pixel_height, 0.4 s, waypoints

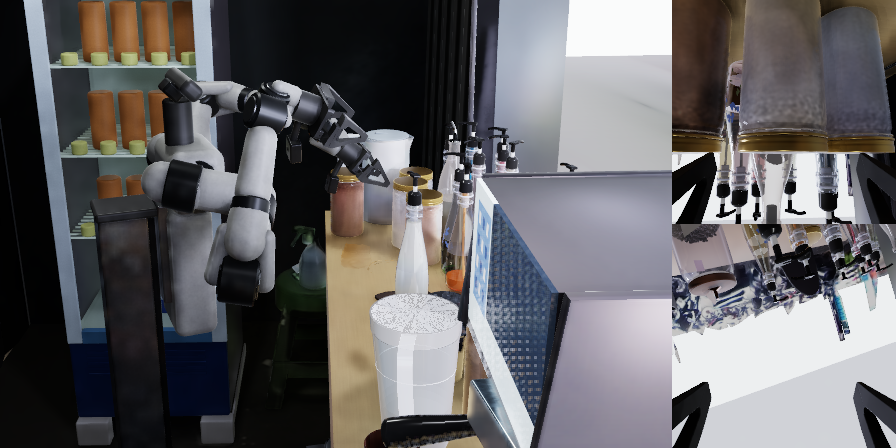R 36 348 1508, 85 38 36, -26 -30 92, 89. L 112 581 1936, 75 65 15, -20 -1 98, 89. Camera 767, 0 34 94, 100 0 0

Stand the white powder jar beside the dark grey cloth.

L403196134500500500501
